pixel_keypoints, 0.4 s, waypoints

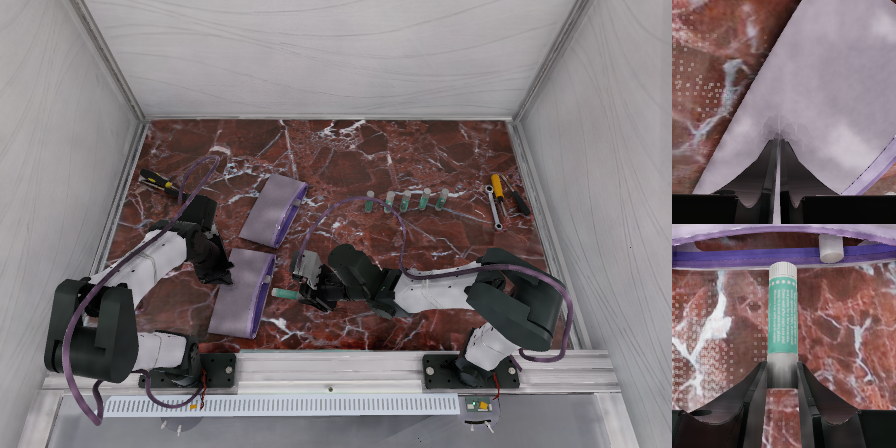R -74 160 926, -85 11 52, 20 -84 50, 18. L -256 126 969, 10 30 95, 91 -40 3, 0. Camera 941, 1 -50 -86

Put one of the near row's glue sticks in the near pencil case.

R512600499464608501466593493 L373572509396587507388592507
